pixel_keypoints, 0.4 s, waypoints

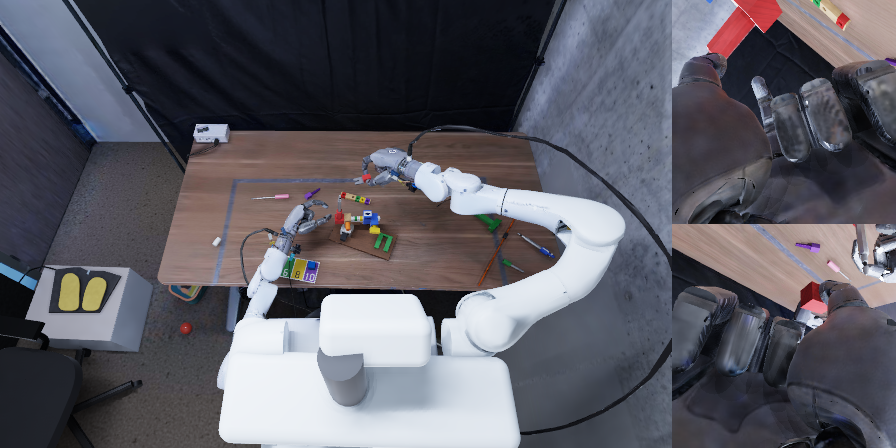R 96 -143 1196, -36 41 84, 14 91 -38, 14, tips -47 -154 236, -46 -175 236, -25 -147 137, -3 -149 133, 15 -155 126. L -30 -43 1342, 94 -8 35, -27 -78 56, 30, tips -73 146 227, -72 185 227, -35 153 129, -16 156 127, 5 164 120. Camera 1321, -2 -48 -88

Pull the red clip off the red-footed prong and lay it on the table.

R507391503497405510498414520i500500500 L430450452456448488463466485i500499500r500500500
